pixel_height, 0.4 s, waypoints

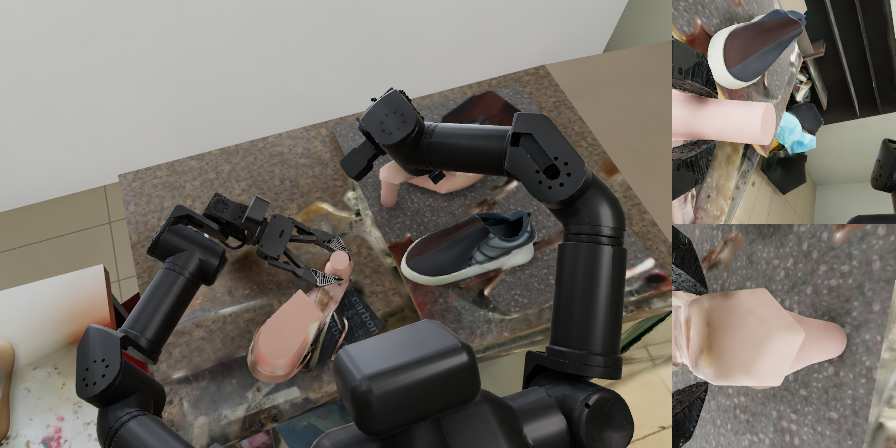R 197 917 751, 44 86 25, -49 0 87, 77. L 13 914 497, 91 31 -29, -36 21 -91, 39. Camera 1017, 0 84 55, 100 0 0

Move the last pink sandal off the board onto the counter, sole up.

R428166096500501500452 L343272091500501500532
